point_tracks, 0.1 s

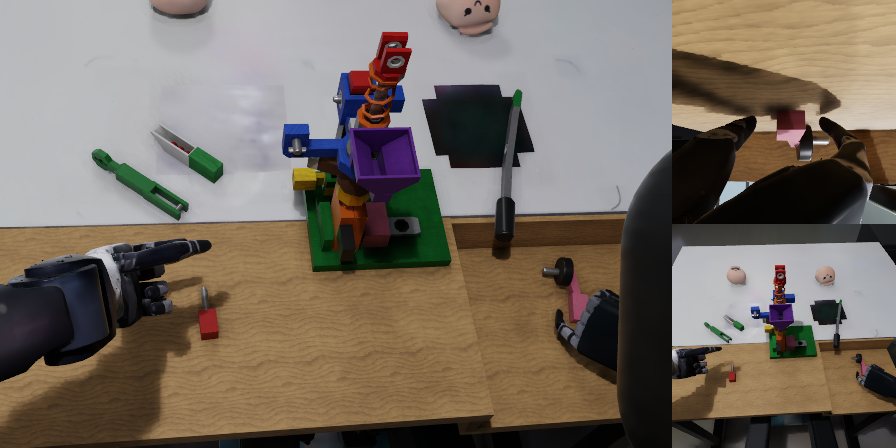R 336 128 1061, -7 -34 94, -99 -8 -11, 50, tips -3 87 171, -5 155 186, -16 93 120, -33 96 122, -55 97 120. L -147 21 793, 81 -26 53, -54 0 84, 46, tips -1 105 160, -1 173 167, 8 104 106, 27 105 107, 46 109 110. Camera 849, 13 -54 -83
0: (619.9, 362.4, 0.948)
1: (607.9, 319.6, 1.065)
2: (558.6, 316.3, 1.057)
3: (-0.003, 0.087, 0.171)
4: (-0.005, 0.155, 0.186)
5: (-0.016, 0.093, 0.120)
6: (-0.033, 0.096, 0.122)
7: (-0.055, 0.097, 0.120)
10: (74.9, 280.1, 0.730)
11: (179.1, 244.2, 0.821)
12: (204.4, 245.5, 0.766)
13: (-0.001, 0.105, 0.160)
14: (-0.001, 0.173, 0.167)
15: (0.008, 0.104, 0.106)
16: (0.027, 0.105, 0.107)
17: (0.046, 0.109, 0.110)

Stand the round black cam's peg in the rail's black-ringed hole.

0: (617.7, 362.0, 0.950)
1: (604.8, 318.8, 1.066)
2: (556.6, 315.8, 1.058)
10: (74.8, 280.2, 0.730)
11: (178.2, 244.3, 0.823)
12: (205.3, 245.6, 0.764)
